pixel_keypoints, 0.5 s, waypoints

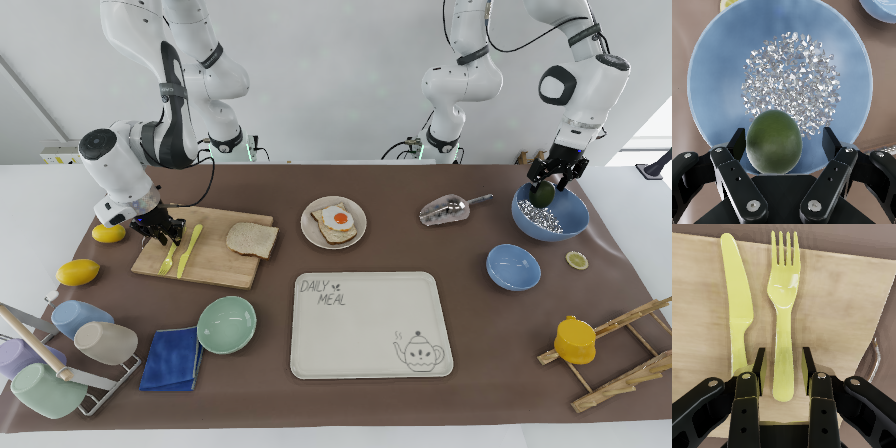R -456 46 879, -2 59 81, -100 -4 1, 34. L 607 -98 921, 1 75 66, -100 7 -7, 79. Camera 795, 1 -59 -81

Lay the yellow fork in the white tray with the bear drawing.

R321492521351532520328530520 L745347428707412433739409434
